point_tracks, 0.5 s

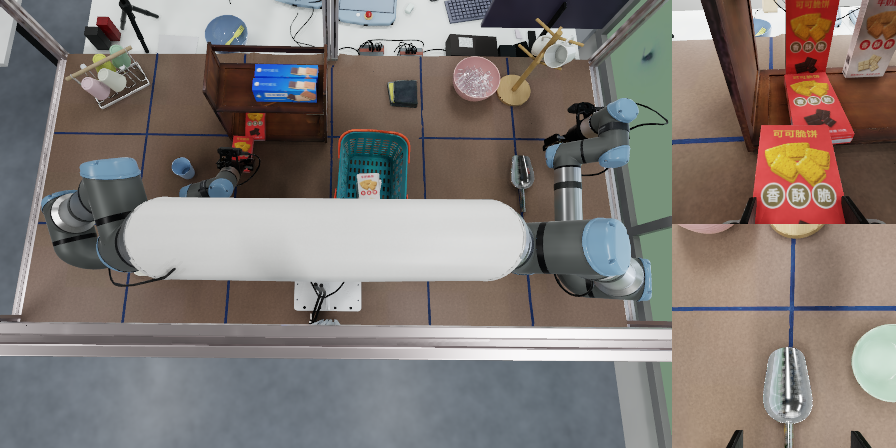R 807 -276 1477, -13 19 97, 99 3 13, 87. L -389 -275 1634, 3 -53 85, 100 6 0, 75. Camera 1611, 1 -22 -98
0: (577.9, 136.1, 1.360)
1: (541.0, 148.6, 1.470)
2: (567.7, 150.1, 1.484)
10: (233.6, 168.8, 1.533)
11: (252.4, 157.5, 1.634)
12: (229.3, 156.0, 1.634)

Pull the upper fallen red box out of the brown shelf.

10: (220.0, 191.4, 1.551)
11: (239.0, 178.4, 1.653)
12: (216.1, 177.7, 1.653)
